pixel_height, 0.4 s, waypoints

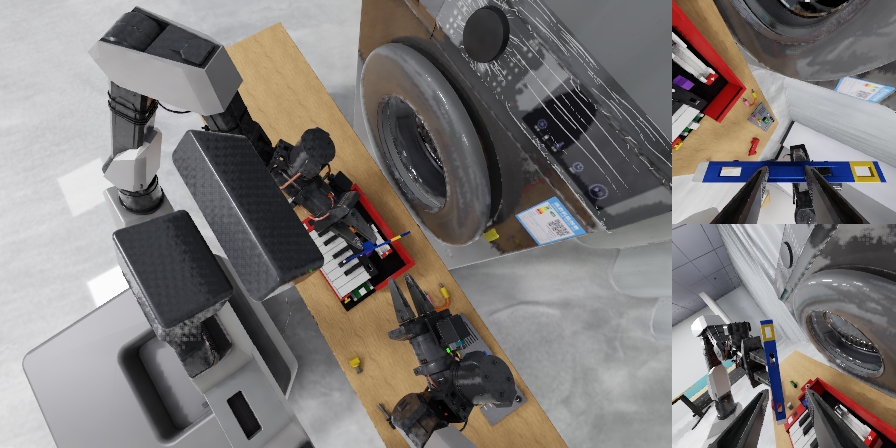R 111 570 32, -36 15 92, 78 59 20, 30. L 51 575 104, 73 33 -59, 49 -86 12, 28. Camera 1167, 0 97 23, 100 0 0

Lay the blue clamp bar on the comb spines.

R423283546462529509501 L361241547550509513486
